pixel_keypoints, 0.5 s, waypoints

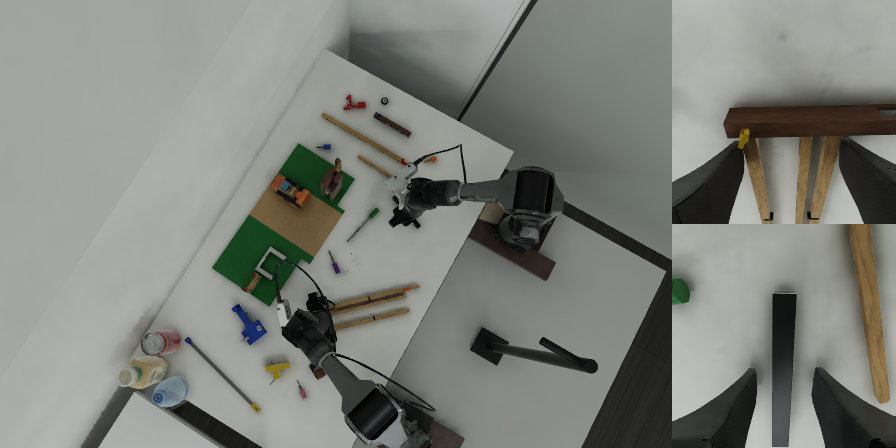R 193 -29 1448, 1 18 98, 78 -62 10, 37. L -21 244 1396, 25 9 96, -23 -96 15, 65. Camera 1440, 0 -17 -99

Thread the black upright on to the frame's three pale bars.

R579469489570486491576479489 L478648500490630498493655502
